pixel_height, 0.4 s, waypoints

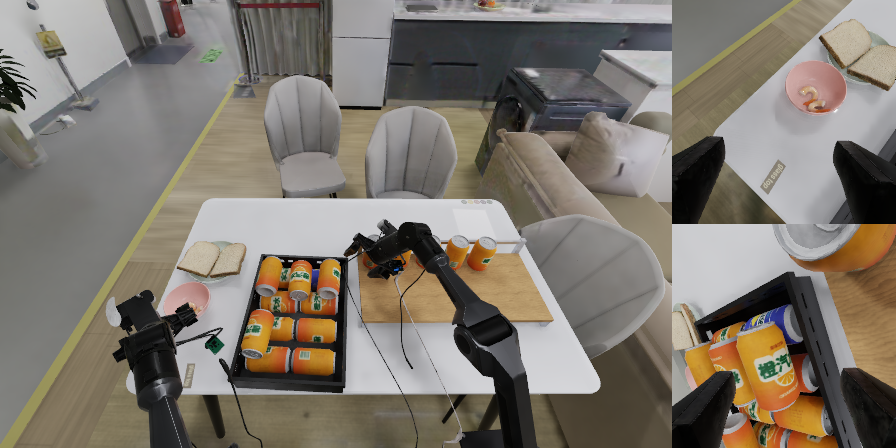R 77 722 558, -53 82 24, 74 58 -35, 77. L -385 666 328, -43 75 51, 77 1 64, 83. Camera 895, 1 71 70, 100 -1 0

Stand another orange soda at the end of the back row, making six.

R339272157517470486499 L159329229
